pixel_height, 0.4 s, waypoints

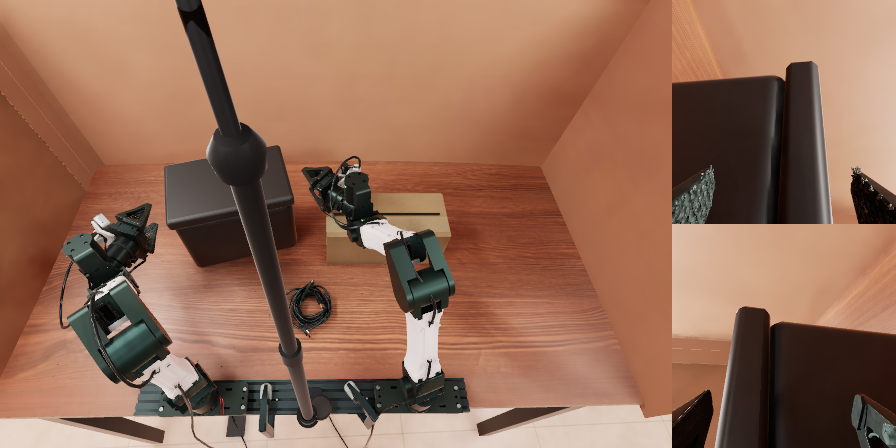R -60 780 674, -72 14 68, 20 98 2, 74. L -447 770 541, 28 11 95, 15 -99 7, 74. Camera 1002, 1 83 56, 100 -1 0

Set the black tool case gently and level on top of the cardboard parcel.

R302175234501495507499 L149210239502504497499
